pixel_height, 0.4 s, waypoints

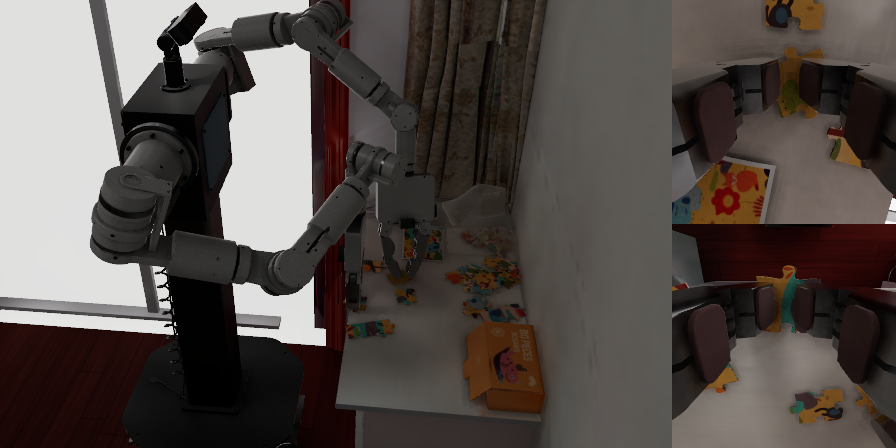R 49 1275 1500, 0 100 2, 14 -1 99, 29. L 190 1271 1608, 2 94 -34, -100 0 -7, 28. Camera 1284, 0 56 83, 100 0 0

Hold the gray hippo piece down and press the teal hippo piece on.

R354302009500499500499 L404275013500500500499
